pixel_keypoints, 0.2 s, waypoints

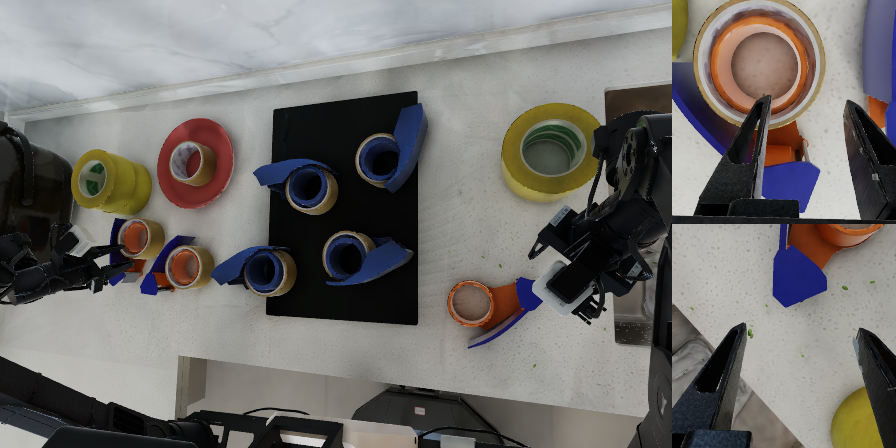R 292 61 528, -2 46 89, -69 -65 32, 65. L -450 67 844, 58 -25 78, 71 62 -33, 42. Camera 719, -34 -10 -93

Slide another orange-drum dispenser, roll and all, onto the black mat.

R777509501749605501691535503 L226576503297564501281532504
